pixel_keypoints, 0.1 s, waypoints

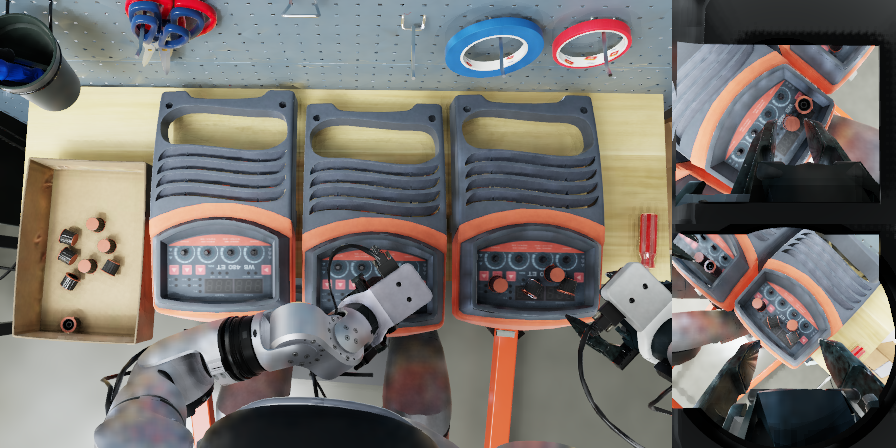R 312 91 685, -36 -28 89, 71 -70 6, 69. L 72 91 738, 45 -22 87, 57 82 -9, 31. Camera 855, -2 -10 -99

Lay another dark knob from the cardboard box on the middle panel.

R844680502729652501781571502 L471656469529631473505577475
